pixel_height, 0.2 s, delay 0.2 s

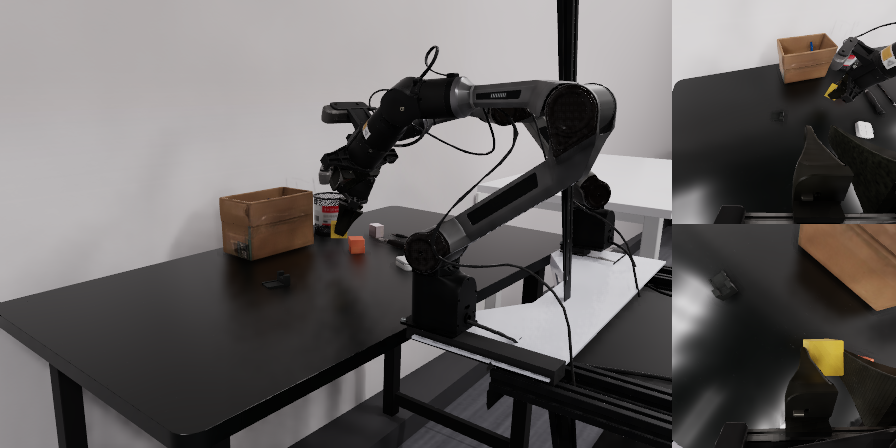R 12 314 1258, -36 93 1, 3 0 100, 31. L 12 175 1046, -42 66 62, 83 0 56, 24. Camera 392, 0 24 97, 100 -1 0

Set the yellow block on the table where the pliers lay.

R340246049500487502469 L342181217500500500501
